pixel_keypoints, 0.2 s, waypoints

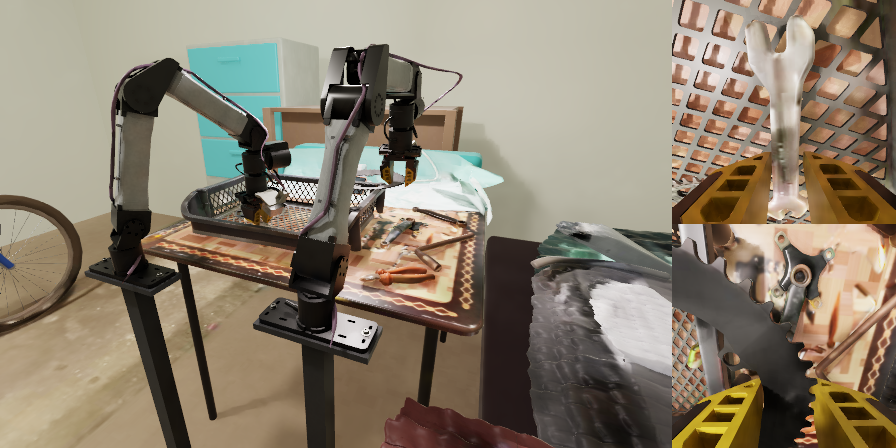R 161 -109 851, 6 88 48, 94 11 -31, 32. L -210 -8 928, 3 92 39, -67 30 -67, 23. Camera 373, -1 -93 -37

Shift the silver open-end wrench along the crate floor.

R564367500558437494567438506 L421440506423504512429500496
